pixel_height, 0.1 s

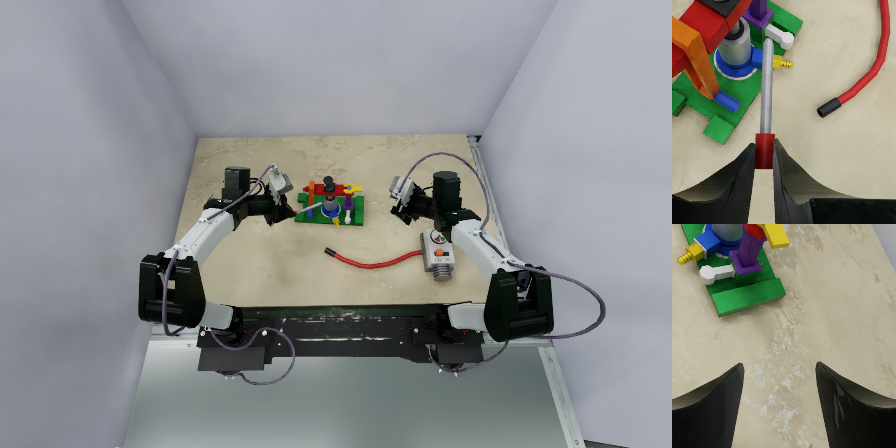R 176 807 515, -68 48 56, 43 -36 83, 55. L -138 808 484, 80 49 34, 43 -7 -90, 14. Camera 966, -1 88 48, 100 1 0

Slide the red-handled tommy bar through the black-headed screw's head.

R381203151517478500499 L285204173496494497486
